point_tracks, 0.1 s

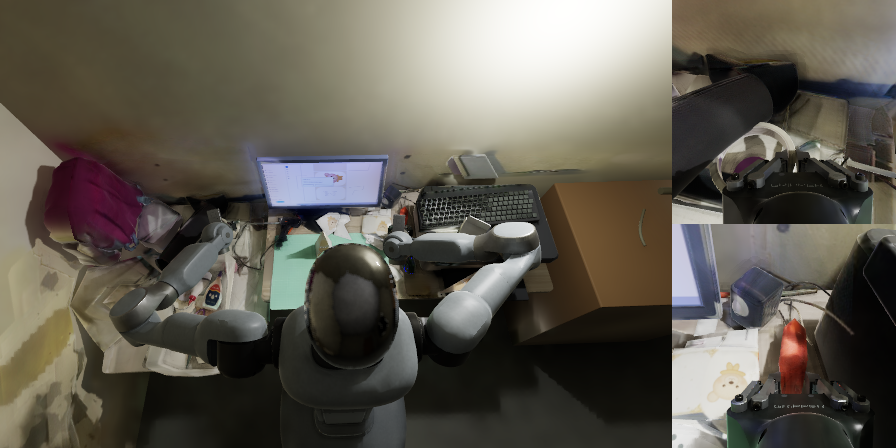R 262 7 1459, 23 -22 95, 97 7 -22, 28. L -443 3 1494, -17 -14 97, 96 -24 14, 10. Camera 1406, 0 -47 -88
0: (399.9, 233.0, 1.345)
1: (395.6, 225.2, 1.464)
2: (407.9, 226.1, 1.454)
10: (223.5, 229.3, 1.377)
11: (230.9, 223.8, 1.496)
12: (223.5, 225.5, 1.491)

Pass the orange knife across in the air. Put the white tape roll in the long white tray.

0: (395.4, 235.4, 1.288)
1: (392.9, 227.2, 1.405)
2: (401.6, 227.7, 1.398)
10: (231.4, 227.5, 1.338)
11: (237.7, 222.1, 1.456)
12: (232.6, 223.3, 1.454)
